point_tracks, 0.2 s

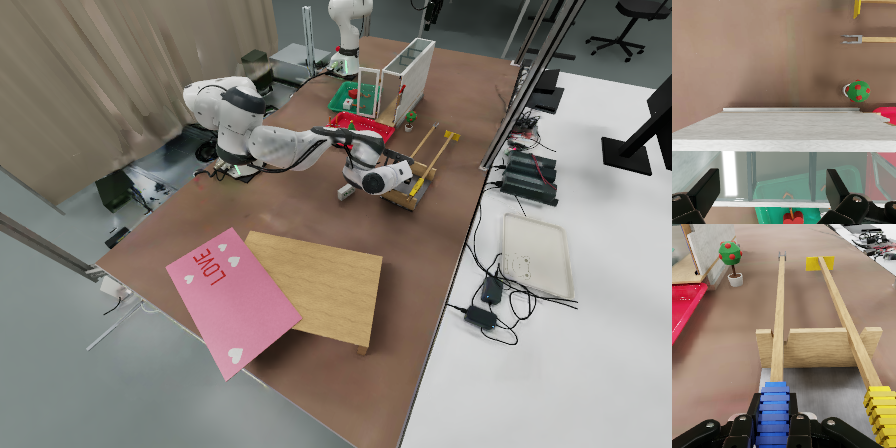R 272 -215 1135, 45 -25 86, 84 43 -32, 24. L 424 -887 1205, 2 58 81, -52 70 -49, 87. Camera 864, -2 -59 -81
0: (392.3, 176.1, 1.032)
1: (395.2, 171.6, 1.142)
2: (404.8, 175.4, 1.128)
10: (437.8, -6.8, 1.107)
11: (425.8, 31.5, 1.178)
12: (434.1, 23.4, 1.231)

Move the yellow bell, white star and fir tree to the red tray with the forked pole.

0: (392.0, 177.8, 1.041)
1: (397.6, 174.0, 1.146)
2: (401.9, 175.7, 1.140)
10: (437.8, -6.9, 1.107)
11: (425.8, 31.5, 1.178)
12: (434.1, 23.3, 1.231)
